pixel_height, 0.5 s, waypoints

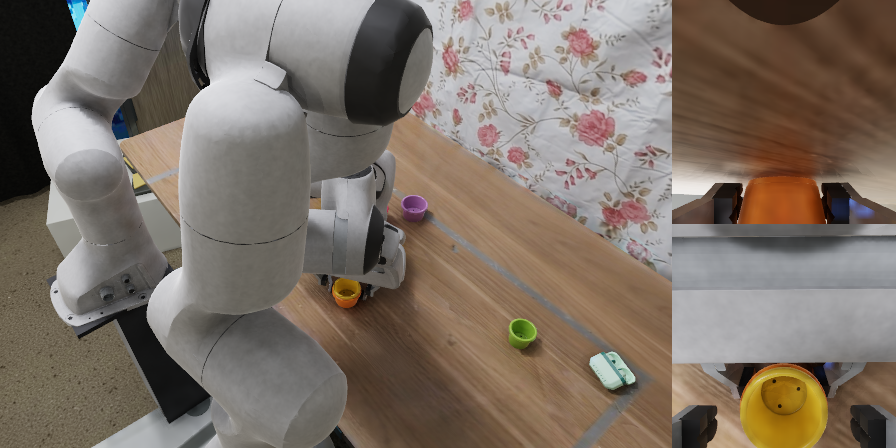R 19 787 630, 0 100 0, 96 0 -27, 78. L 22 822 643, -22 57 -79, 96 0 -27, 46. Camera 837, 0 70 71, 100 0 0

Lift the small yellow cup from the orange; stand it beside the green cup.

R347284047500500501499 L348291015500500500496
